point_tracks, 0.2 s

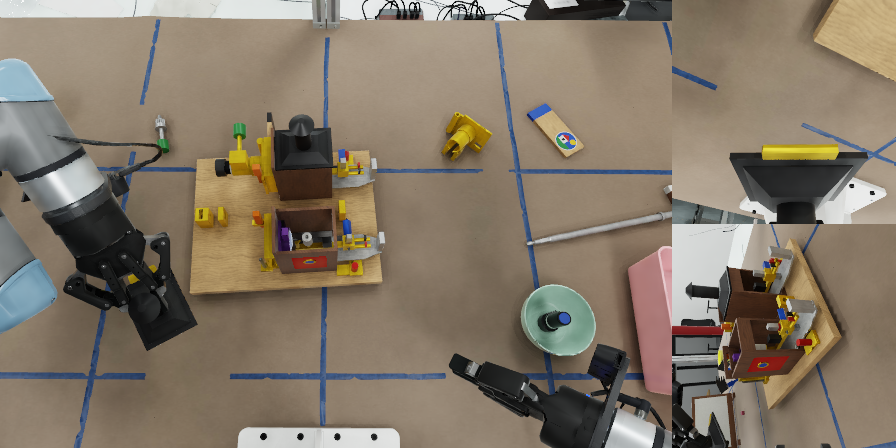R 172 195 592, -78 -29 56, 36 52 77, 27. L -250 113 584, 31 82 48, 87 -45 21, 27. Camera 796, 1 -35 -94
0: (554.6, 413.6, 0.525)
1: (459.3, 361.9, 0.573)
2: (463.9, 371.2, 0.610)
10: (100.7, 235.7, 0.527)
11: (167.5, 299.3, 0.589)
12: (134.3, 316.1, 0.580)

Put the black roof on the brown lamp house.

0: (554.7, 413.5, 0.525)
1: (459.4, 361.9, 0.574)
2: (464.0, 371.1, 0.610)
10: (123.9, 230.8, 0.496)
11: (198.6, 287.0, 0.566)
12: (186.7, 298.0, 0.561)
